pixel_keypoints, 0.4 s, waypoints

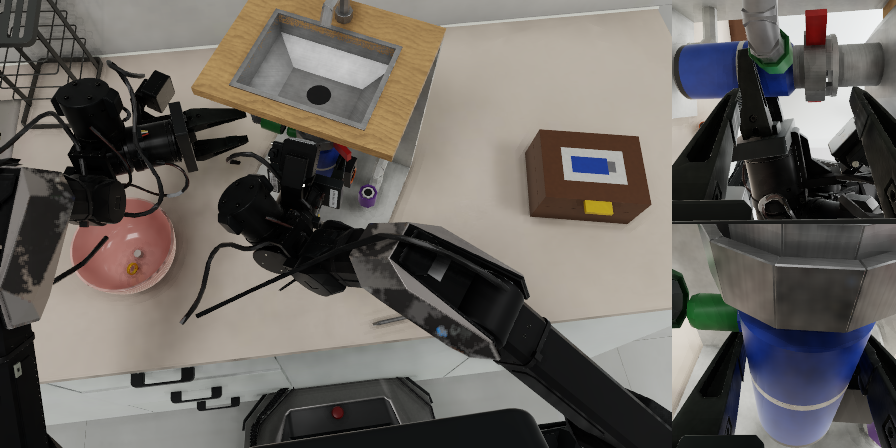R -20 -106 737, 30 -80 52, 95 27 -12, 56. L -135 -127 693, 95 -24 20, 11 -36 -93, 58. Camera 763, 0 -42 -91

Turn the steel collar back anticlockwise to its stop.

R457483485465375485507392487 L311388500399335497403383503
